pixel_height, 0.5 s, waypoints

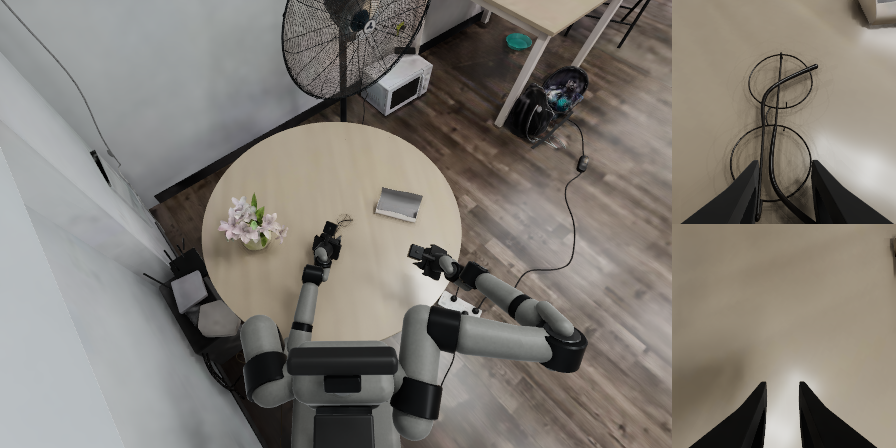R 248 1100 468, -48 78 40, 34 -25 90, 19. L -30 1179 604, 36 51 78, 91 0 -42, 31. Camera 1201, -2 87 49, 100 2 0

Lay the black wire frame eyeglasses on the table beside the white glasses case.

R417261101500500500501 L335237020501499500519
